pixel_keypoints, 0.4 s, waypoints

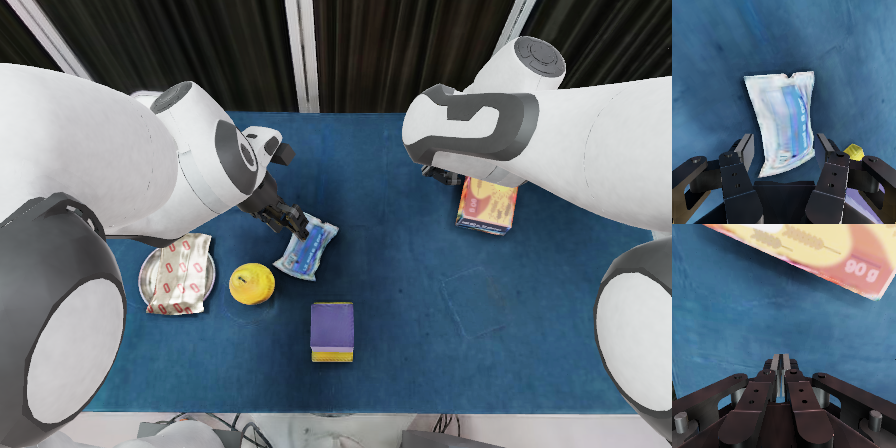R 175 -104 871, -22 30 93, 11 95 -28, 2. L -85 9 855, 39 53 75, 78 24 -57, 55. Camera 865, 0 -36 -93

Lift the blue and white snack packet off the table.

R606408483567437479570450483 L409452495466513488434502495
